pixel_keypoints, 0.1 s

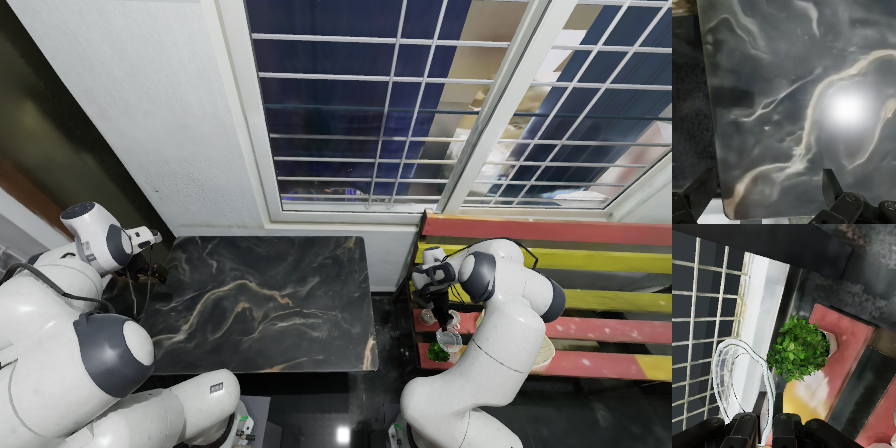R 452 437 1142, 19 96 18, -26 -13 96, 10. L -614 191 903, -2 64 77, 100 4 0, 87. Camera 1081, 3 -64 -77

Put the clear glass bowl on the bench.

R608623516614661524611658513 L297557500334586500299584500
